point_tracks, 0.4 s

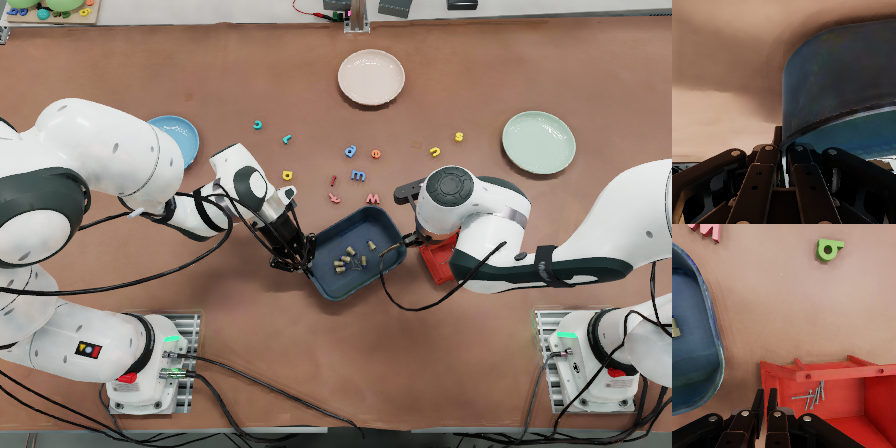R 219 39 959, 12 27 96, 94 -33 -3, 8. L -67 119 992, 47 77 42, 85 -53 1, 5. Camera 1034, -2 -33 -94
0: (434.0, 227.3, 0.844)
1: (422.9, 242.5, 0.960)
2: (434.2, 238.6, 0.959)
10: (282.7, 235.4, 0.941)
11: (313.1, 270.0, 0.992)
12: (304.4, 275.5, 0.992)

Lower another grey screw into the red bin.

0: (401.8, 226.5, 0.847)
1: (393.1, 243.7, 0.960)
2: (404.8, 240.8, 0.960)
10: (282.7, 235.3, 0.941)
11: (312.2, 270.5, 0.992)
12: (305.2, 274.9, 0.992)
